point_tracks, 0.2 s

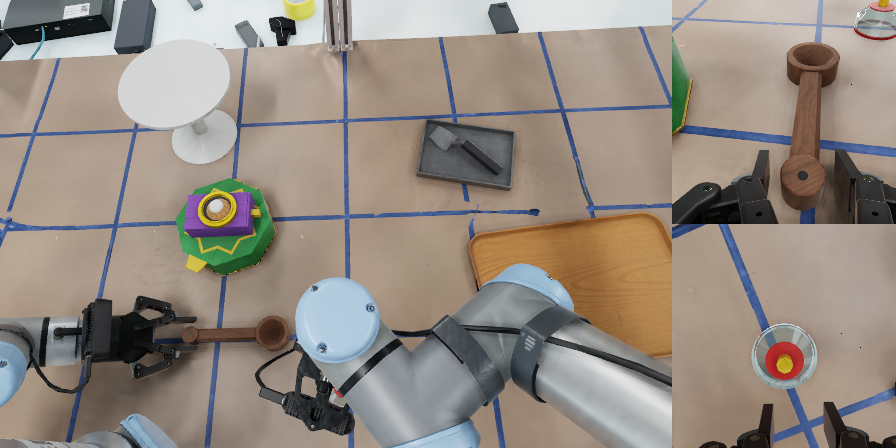R 12 216 665, 4 43 90, -94 -28 18, 35. L -260 197 771, 87 7 49, 16 90 -41, 46. Camera 796, -5 -41 -91
0: (341.4, 351.3, 0.557)
1: (360.8, 370.5, 0.660)
2: (326.7, 358.2, 0.670)
10: (115.4, 338.4, 0.712)
11: (190.9, 353.5, 0.758)
12: (190.2, 316.1, 0.785)

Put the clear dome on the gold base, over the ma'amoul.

0: (343.5, 360.4, 0.555)
1: (364.1, 375.6, 0.659)
2: (329.7, 363.7, 0.669)
10: (115.3, 338.5, 0.712)
11: (190.9, 353.4, 0.758)
12: (190.2, 316.2, 0.785)
